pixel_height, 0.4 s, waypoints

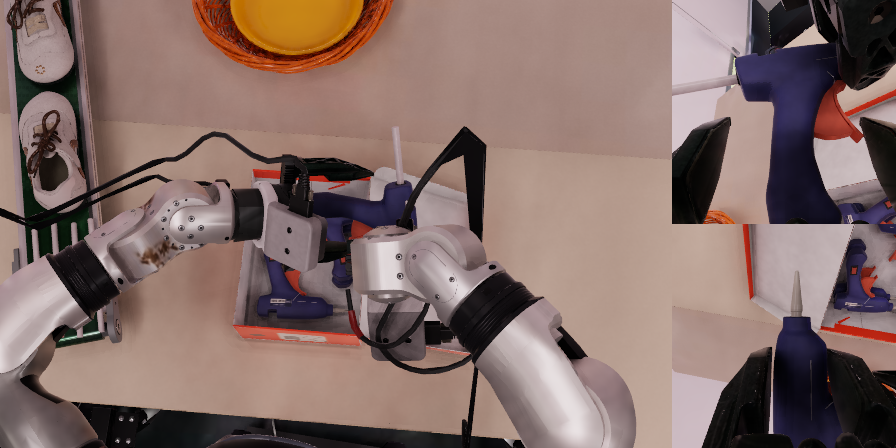R 69 737 215, 16 93 32, -99 16 2, 30. L 20 714 255, 92 36 16, -12 64 -76, 72. Camera 1002, 0 95 32, 100 0 0

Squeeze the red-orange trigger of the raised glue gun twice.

R404255265500500500470 L359211288501501501428
